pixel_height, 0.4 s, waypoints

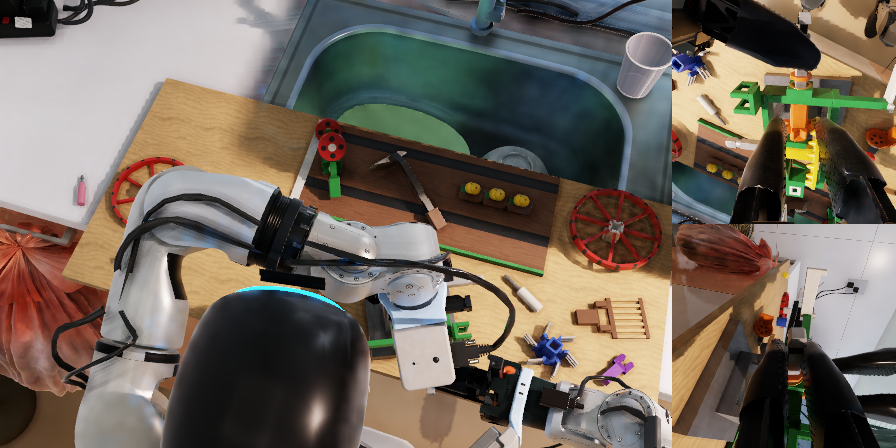R 97 768 235, -92 20 34, -21 -98 0, 9. L 88 722 274, 18 98 4, -98 18 -10, 20. Camera 860, 0 88 47, 100 0 0

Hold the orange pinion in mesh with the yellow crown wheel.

R427363093501501500491 L421322137500500500499
